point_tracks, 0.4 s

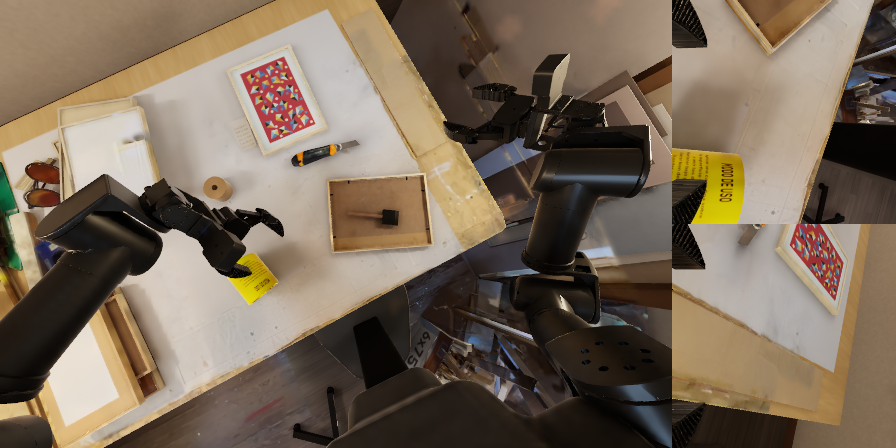R 291 -285 590, -61 -48 63, 66 -74 8, 105. L -162 72 574, 43 44 79, -63 77 -9, 105. Camera 701, 0 -11 -99
0: (505.6, 118.2, 0.515)
1: (438.1, 126.4, 0.586)
2: (470.0, 90.5, 0.595)
10: (229.2, 233.5, 0.479)
11: (251.1, 274.7, 0.568)
12: (285.3, 233.7, 0.579)

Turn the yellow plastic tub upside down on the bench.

10: (206.3, 239.1, 0.486)
11: (229.2, 281.2, 0.570)
12: (266.7, 243.0, 0.581)
